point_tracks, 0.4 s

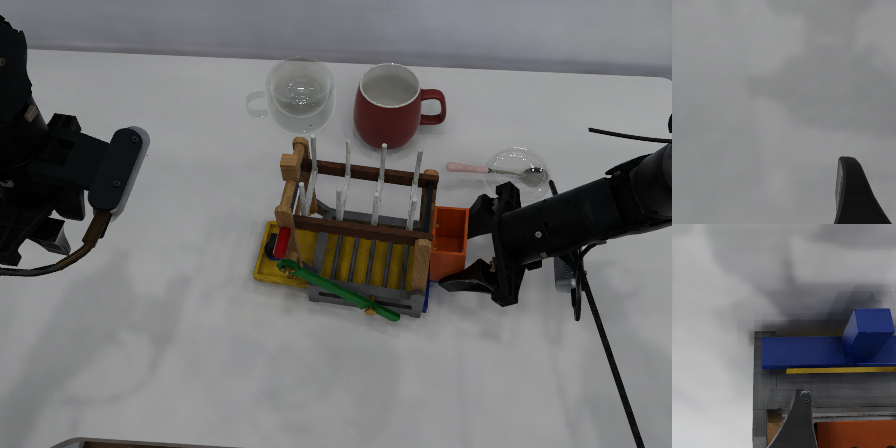R 136 40 730, -68 30 67, -17 82 -54, 60. L -255 5 595, -5 53 85, -14 83 -53, 29. Camera 694, 0 -54 -84
0: (548.6, 228.4, 0.649)
1: (456.5, 230.5, 0.751)
2: (451.8, 289.7, 0.708)
10: (16.4, 148.4, 0.494)
11: (54.2, 251.8, 0.582)
12: (73.6, 207.9, 0.608)

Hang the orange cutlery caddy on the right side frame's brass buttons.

0: (548.3, 232.9, 0.658)
1: (453.6, 247.0, 0.746)
2: (451.3, 275.5, 0.725)
10: (16.6, 148.5, 0.494)
11: (54.0, 252.2, 0.582)
12: (73.7, 207.6, 0.609)
